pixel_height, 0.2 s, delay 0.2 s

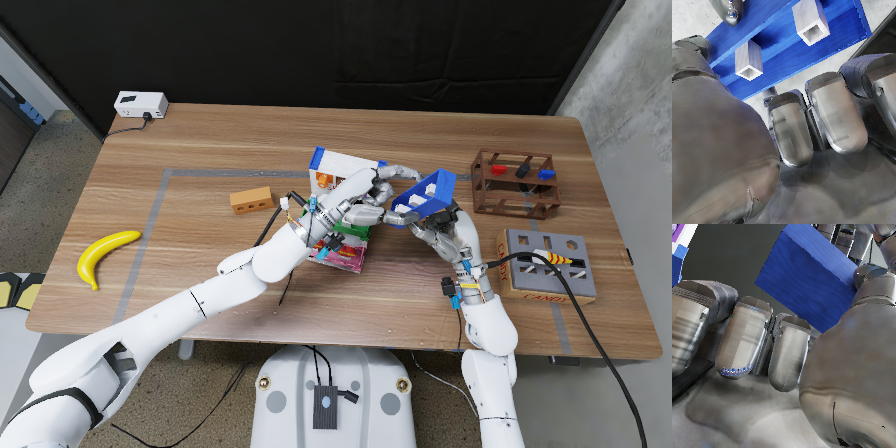R 146 578 331, -95 -18 26, -26 0 -97, 53, tips -68 -134 231, -66 -200 232, -28 -145 132, -7 -147 129, 13 -153 122. L 144 540 327, 96 17 -24, 26 -13 96, 52, tips -72 138 219, -74 203 220, -33 152 123, -12 153 120, 8 159 113. Camera 848, 0 89 46, 100 0 0

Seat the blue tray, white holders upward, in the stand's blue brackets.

R412211271500500500517t497507500i498494500 L417202309500500500485t500500500
